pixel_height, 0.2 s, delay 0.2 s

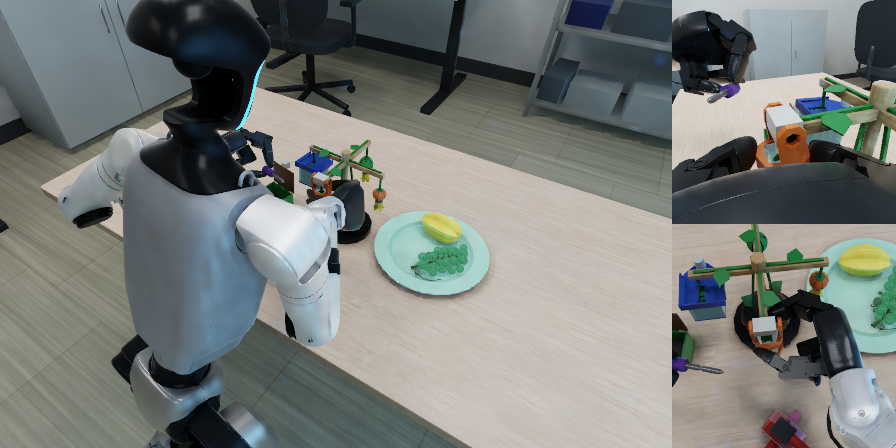R -30 530 667, -59 15 80, 81 1 59, 38, tips -35 61 134, -37 106 127, -59 42 53. L -142 510 707, 80 52 -32, 59 -56 58, 12, tips 23 74 117, 24 95 119, 54 44 49. Camera 694, 0 68 73, 100 0 0

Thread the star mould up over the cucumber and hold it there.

R322190164500500500462t500500500i500500500 L271168181517482494488t500499500i500501500
